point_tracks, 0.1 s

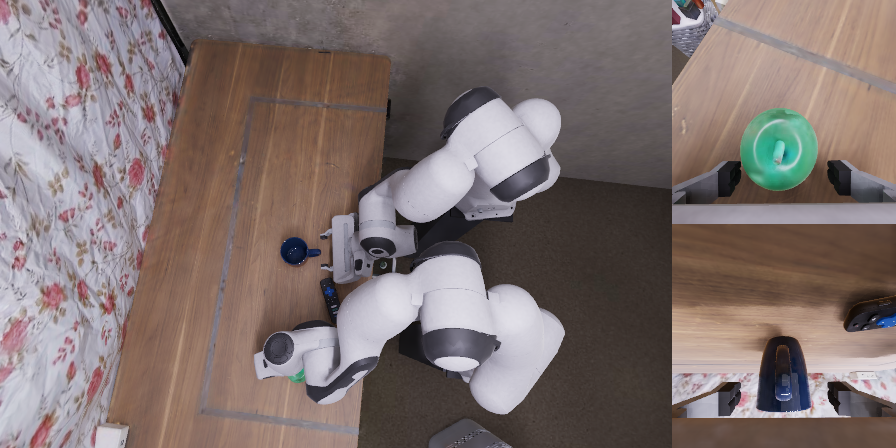R -35 82 1183, -88 15 45, 3 96 -27, 77. L -118 397 1122, 3 43 90, -96 26 -9, 76. Camera 1252, 0 -25 -97
0: (360.7, 246.3, 1.129)
1: (324.1, 235.7, 1.196)
2: (324.9, 267.4, 1.170)
10: (289.0, 357.7, 1.014)
11: (278.1, 367.9, 1.118)
12: (310.9, 358.1, 1.127)

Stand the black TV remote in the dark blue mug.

0: (371.1, 240.2, 1.117)
1: (333.8, 228.2, 1.183)
2: (334.0, 260.6, 1.159)
10: (292.7, 344.4, 0.992)
11: (282.0, 354.8, 1.098)
12: (315.7, 344.6, 1.105)
